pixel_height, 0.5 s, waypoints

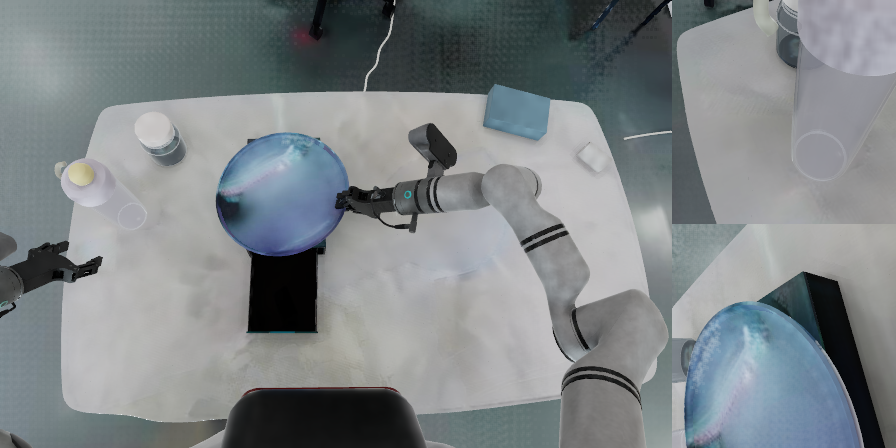R 64 749 269, -68 72 15, 70 69 -18, 7. L -412 763 167, 24 83 51, 92 -2 -40, 64. Camera 853, 7 95 29, 100 -7 0

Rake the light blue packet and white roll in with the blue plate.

R397192176496479465493
